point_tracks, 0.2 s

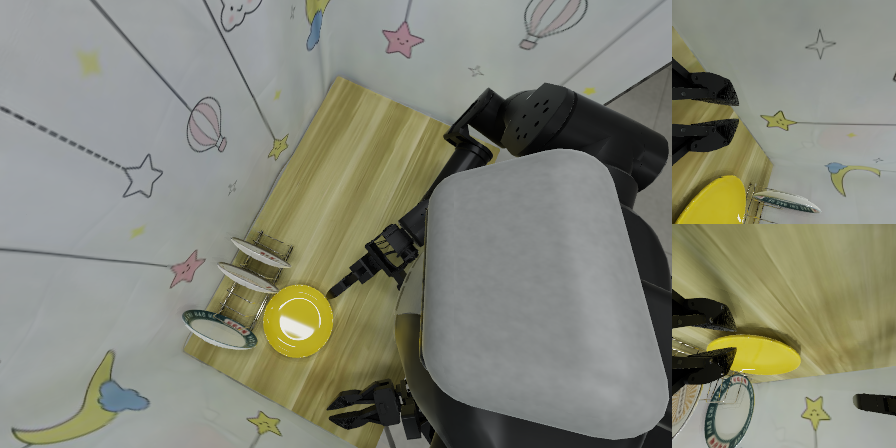R -13 197 798, -66 61 44, -43 17 -89, 22. L -9 467 697, -95 28 13, -26 -95 17, 17. Camera 862, 0 -19 -98
0: (361.2, 271.0, 0.745)
1: (334.7, 290.9, 0.816)
2: (328.1, 296.7, 0.779)
10: (379.5, 402.9, 0.681)
11: (330.5, 404.7, 0.700)
12: (334.4, 420.6, 0.694)

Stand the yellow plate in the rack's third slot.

0: (359.0, 272.6, 0.749)
1: (332.9, 292.3, 0.820)
2: (326.2, 298.1, 0.783)
10: (379.5, 402.9, 0.681)
11: (330.5, 404.3, 0.701)
12: (334.5, 420.9, 0.694)
